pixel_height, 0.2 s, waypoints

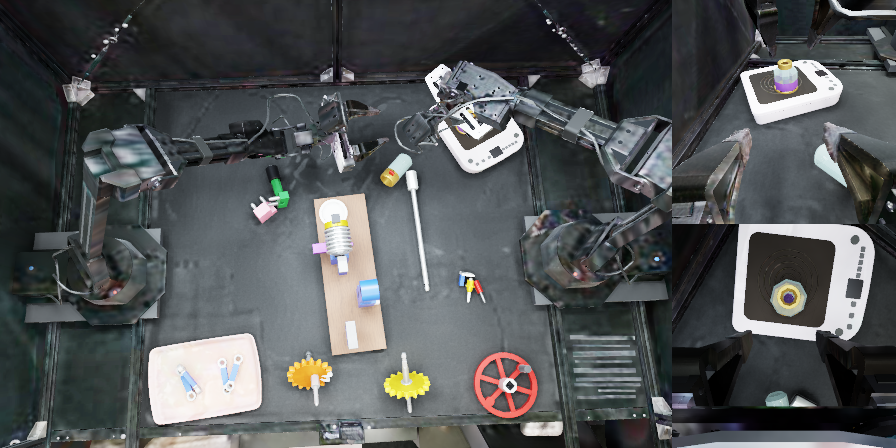R 250 928 450, 22 96 18, 60 2 -80, 55. L 83 934 426, 96 16 25, 25 3 -97, 53. Camera 1053, 0 97 23, 100 0 0

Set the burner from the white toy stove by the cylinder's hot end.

R465113115499506501501 L378127121500500500501
